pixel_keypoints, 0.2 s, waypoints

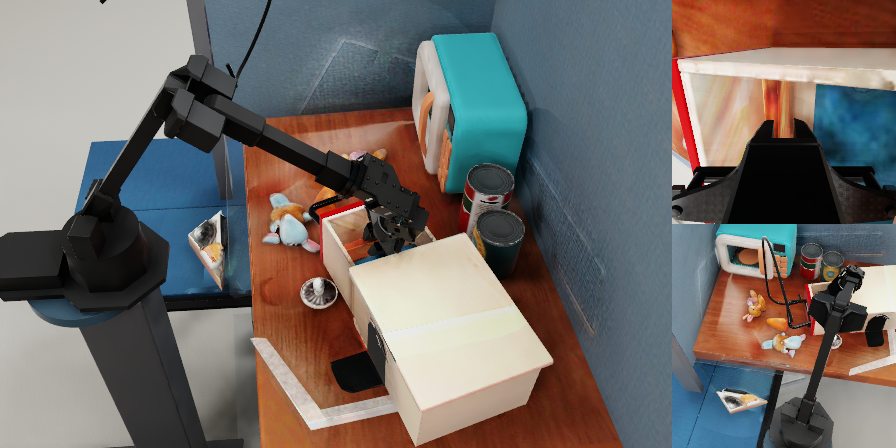R 55 25 995, -16 29 95, 35 91 -22, 11. Camera 810, 0 -67 -74

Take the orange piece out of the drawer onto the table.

R556482505532508504539534505
